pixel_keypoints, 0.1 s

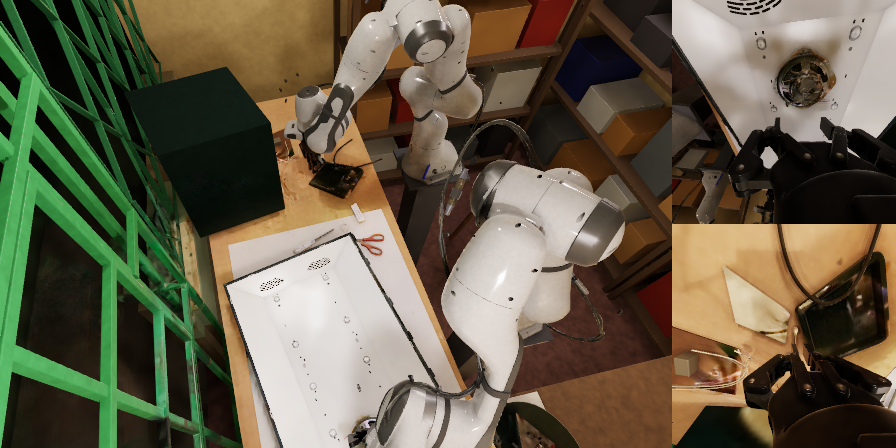R -84 -207 1476, 0 56 83, 60 66 -44, 18. L 91 461 916, -5 22 97, -94 32 -12, 75. Camera 1147, 0 -55 -84

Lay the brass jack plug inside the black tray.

R475382502475413501478419504 L553749545527754534557726540
